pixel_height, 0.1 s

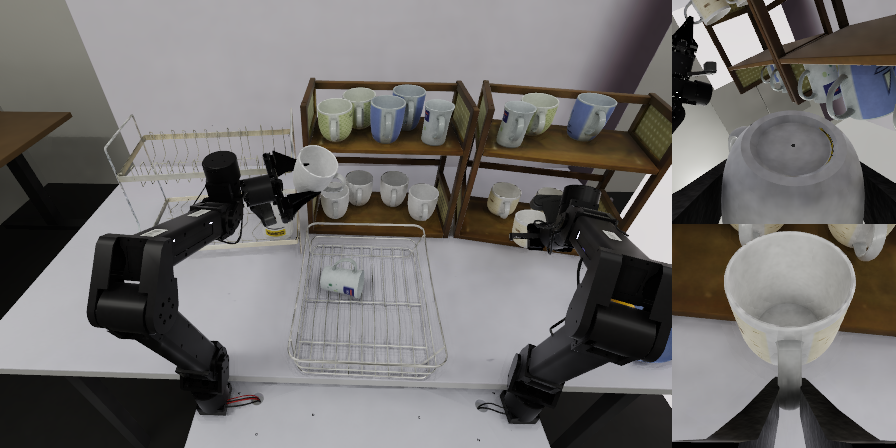R 486 596 638, 17 74 65, 98 -8 -16, 13. L -56 423 650, 94 -2 34, -32 -39 86, 73. Camera 704, 0 65 76, 100 0 0

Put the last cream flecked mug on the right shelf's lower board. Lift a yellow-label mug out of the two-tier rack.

R547233121518506508487 L311175289504501499460
